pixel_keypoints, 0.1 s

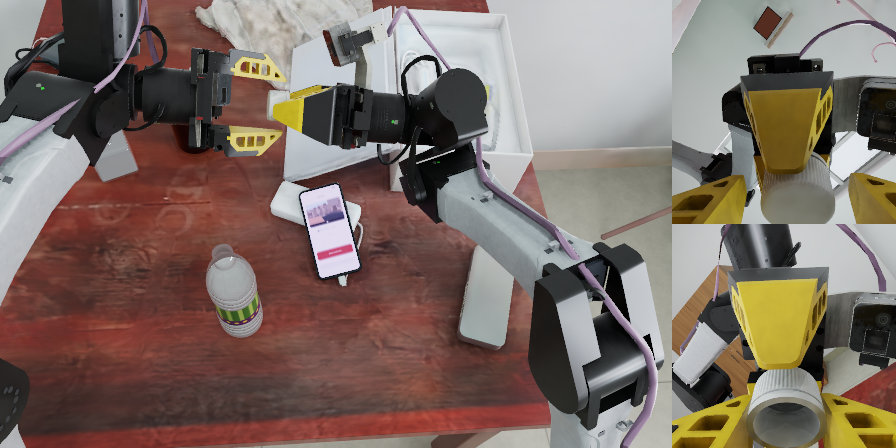R -59 -125 603, -97 -3 -22, -20 -29 93, 32. L -69 -129 597, 97 4 24, 11 -95 -28, 53. Camera 830, 4 -51 -86

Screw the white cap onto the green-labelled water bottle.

R550343500448334510445329491 L323310507438298514436353498
